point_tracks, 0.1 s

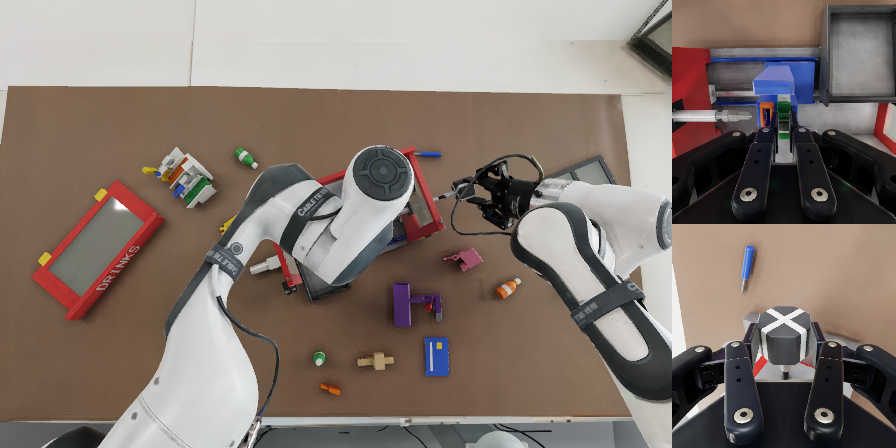R 288 -73 787, -43 -23 87, 26 89 36, 44. L 51 2 755, -1 18 98, -94 33 -7, 12. Camera 890, 2 -14 -99
0: (519.9, 199.4, 0.682)
1: (469.3, 175.8, 0.776)
2: (473.2, 203.6, 0.799)
10: (366.0, 212.7, 0.637)
11: (353.5, 227.5, 0.754)
12: (368.0, 222.3, 0.757)

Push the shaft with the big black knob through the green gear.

0: (515.9, 200.4, 0.679)
1: (467.3, 185.6, 0.781)
2: (468.8, 196.0, 0.789)
10: (366.1, 212.7, 0.637)
11: (356.2, 226.4, 0.755)
12: (365.4, 223.2, 0.756)
